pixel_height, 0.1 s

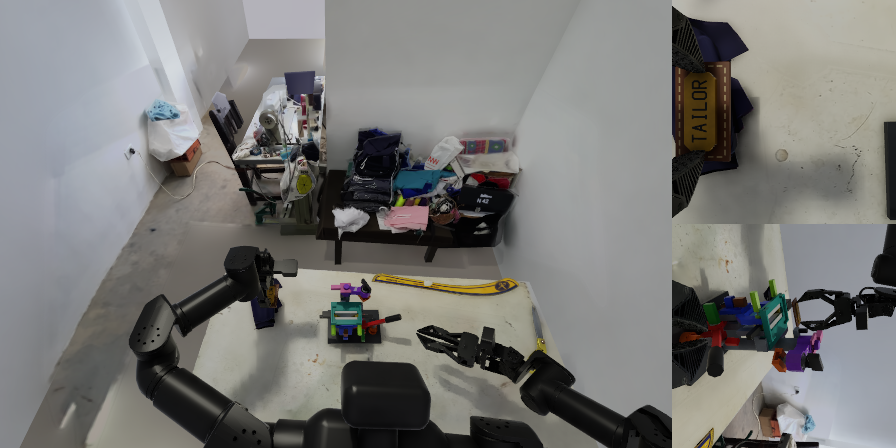R 273 1013 390, -86 28 43, 45 1 89, 8. L -221 1077 552, 7 100 4, -1 4 -100, 67. Camera 1182, 1 77 63, 100 -1 0

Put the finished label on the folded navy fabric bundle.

R420334169500500500499 L262293074496478504487
